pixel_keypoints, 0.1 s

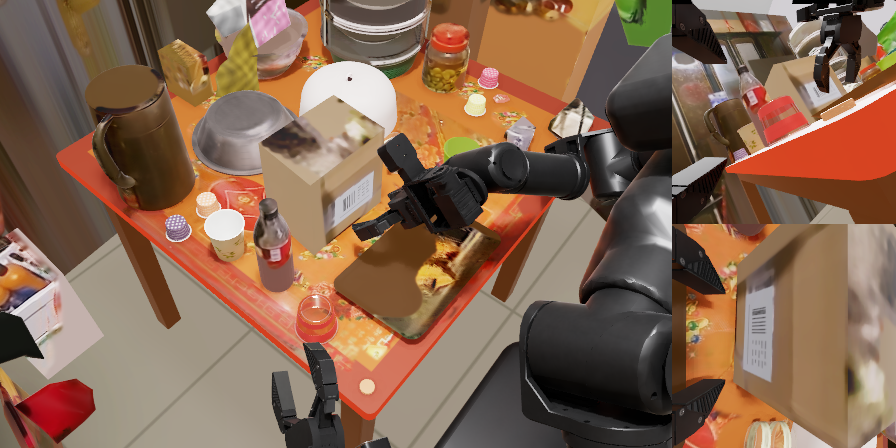R 69 -16 1136, -48 14 87, 68 -57 46, 100. L -70 200 936, -27 -82 51, -48 57 67, 108. Camera 921, 0 -63 -78

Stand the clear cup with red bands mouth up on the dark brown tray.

R571472500514516499556461501 L470797506435706500481662509
